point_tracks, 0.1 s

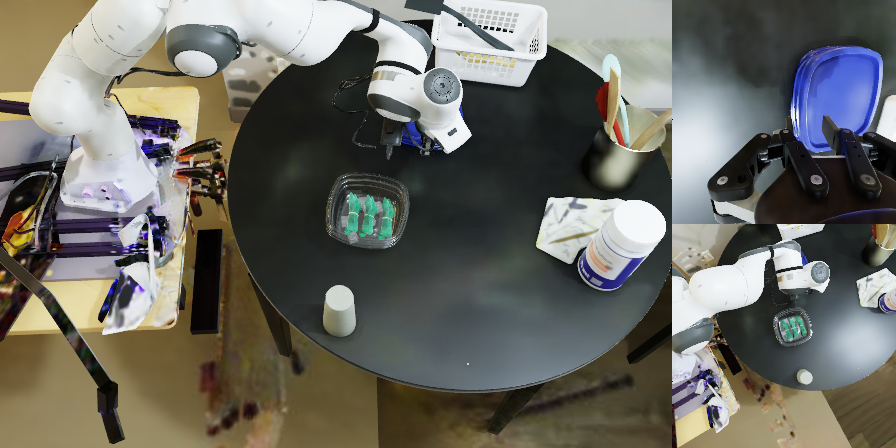R 216 -210 1488, 7 11 99, 13 -99 10, 40. Camera 1241, -1 -51 -86
0: (431.7, 121.4, 1.369)
1: (425.8, 147.7, 1.485)
2: (428.9, 123.1, 1.491)

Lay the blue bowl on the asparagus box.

0: (431.3, 125.5, 1.403)
1: (425.3, 150.8, 1.519)
2: (427.3, 126.7, 1.525)
